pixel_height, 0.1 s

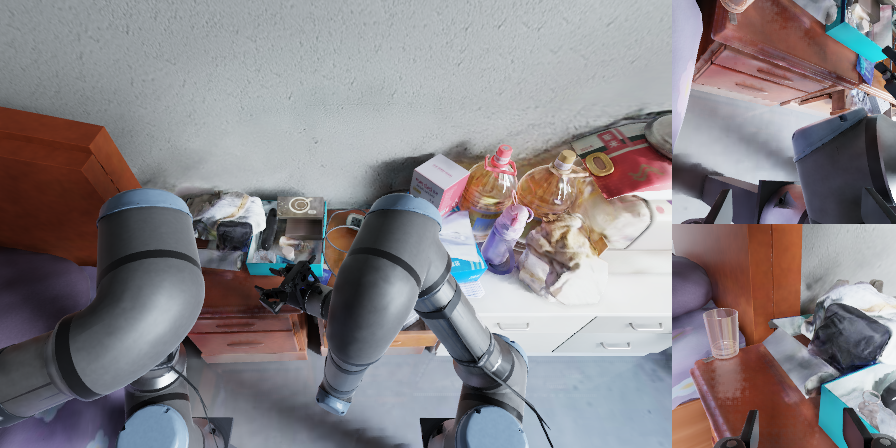R -204 805 484, -82 29 49, 51 0 86, 60. L -556 667 196, 51 78 36, 81 -58 9, 88. Camera 1299, -1 77 64, 100 2 0

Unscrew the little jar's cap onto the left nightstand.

R265280494500500500499 L056354610509549516501
